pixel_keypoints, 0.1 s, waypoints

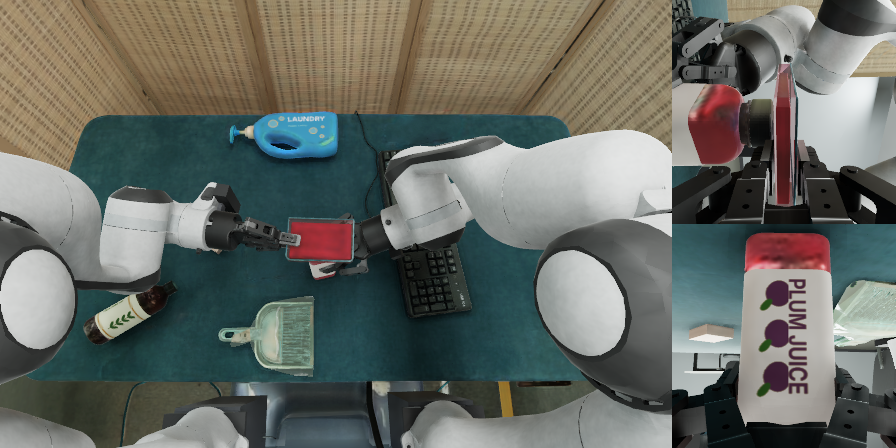R -27 69 796, -88 36 30, 25 90 -36, 51. L -87 33 694, 99 15 -6, 0 -37 -93, 14. Camera 861, 0 -37 -93

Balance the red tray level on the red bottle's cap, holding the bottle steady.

R537518499486537491490557508 L395511510454522519455528500
